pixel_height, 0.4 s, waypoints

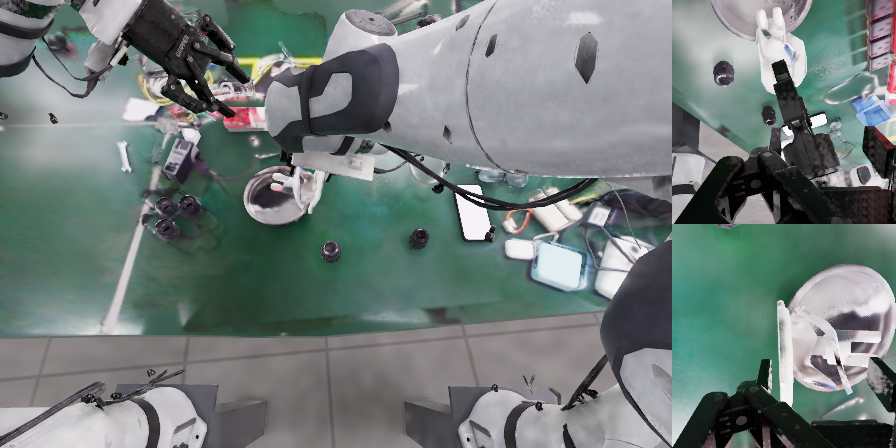R -61 576 402, -31 95 -1, -95 -31 1, 75. L -168 387 429, 57 82 -1, 28 -18 94, 66. Camera 722, -1 90 44, 100 1 0

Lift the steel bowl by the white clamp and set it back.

R321177150500499496499 L236096336500500500501
